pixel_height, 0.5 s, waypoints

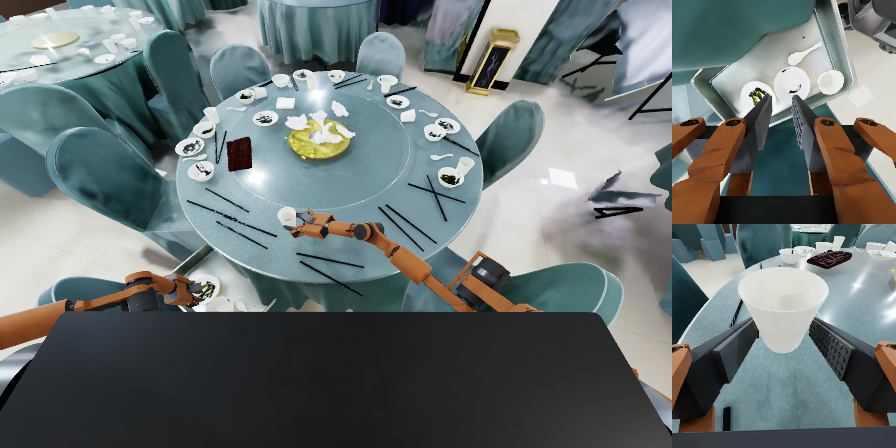R -165 733 479, -76 49 43, 49 -1 87, 56. L -498 859 230, -9 99 14, 37 16 -91, 23. Base. Camera 823, 1 84 54, 100 -1 0

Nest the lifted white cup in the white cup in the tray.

R291221090500500500488 L179252081501549498501 B500500500
